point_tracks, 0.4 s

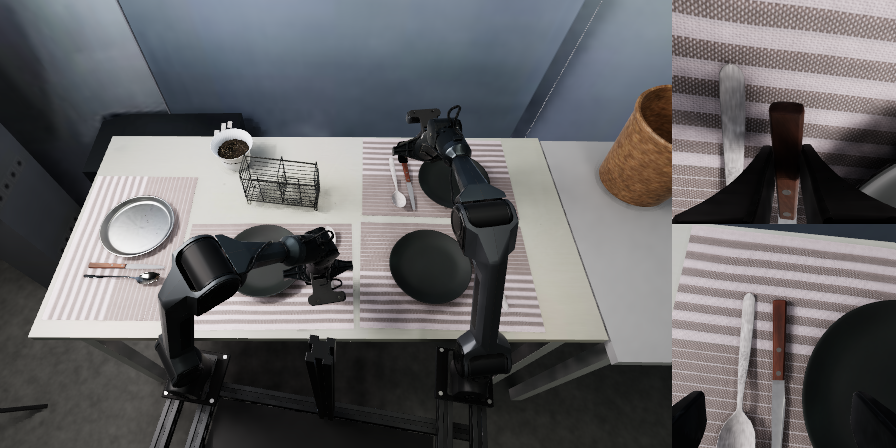R 221 -184 1081, -5 7 100, 100 -6 5, 80. L -46 139 1001, -7 41 91, -98 12 -13, 15. Camera 958, 0 -53 -85
0: (430.4, 143.5, 0.962)
1: (399.7, 156.7, 1.079)
2: (436.2, 154.7, 1.084)
10: (318.8, 264.2, 0.892)
11: (310.6, 280.5, 0.999)
12: (324.3, 278.5, 1.004)

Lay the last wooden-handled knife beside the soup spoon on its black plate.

0: (430.4, 143.5, 0.962)
1: (399.6, 156.7, 1.079)
2: (436.2, 154.7, 1.084)
10: (314.0, 276.9, 0.902)
11: (311.3, 284.1, 1.017)
12: (319.1, 283.5, 1.018)
